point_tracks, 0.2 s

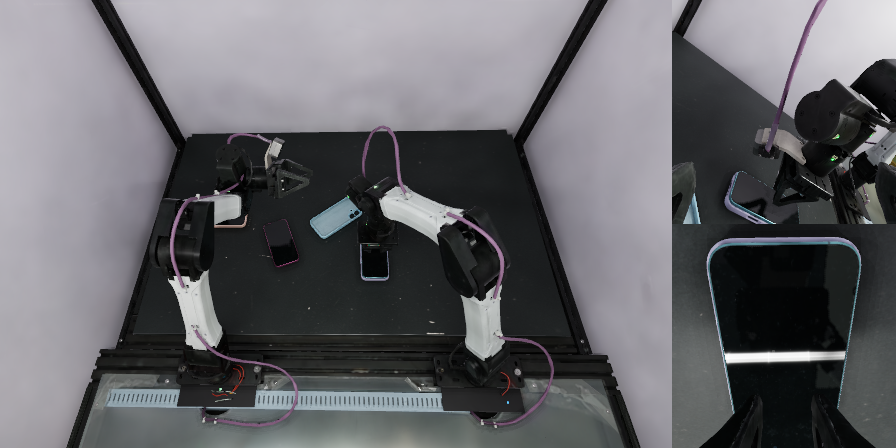R 106 66 996, 3 52 85, 100 0 -3, 29. L -75 -117 923, 100 -1 -3, -3 35 -94, 93. Camera 940, -3 -52 -86
0: (378.6, 225.3, 0.894)
1: (366.3, 248.4, 0.997)
2: (384.5, 248.4, 0.995)
10: (258.3, 178.1, 0.927)
11: (303.5, 182.9, 0.870)
12: (308.1, 172.4, 0.975)

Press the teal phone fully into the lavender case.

0: (378.5, 228.5, 0.909)
1: (366.6, 251.0, 1.012)
2: (384.3, 251.0, 1.010)
10: (258.3, 178.1, 0.927)
11: (303.4, 182.9, 0.870)
12: (308.1, 172.4, 0.976)
